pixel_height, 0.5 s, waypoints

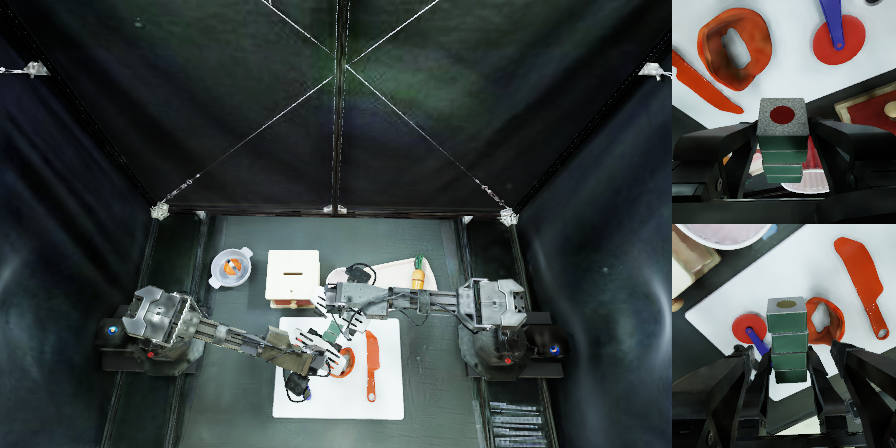R 20 1052 229, -1 100 -2, 85 0 -53, 59. L -7 1109 188, 19 93 31, -86 1 51, 36. Camera 1233, 1 90 44, 100 -1 0

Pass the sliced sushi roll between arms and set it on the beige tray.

R337328124500497498501 L329342125500500500493
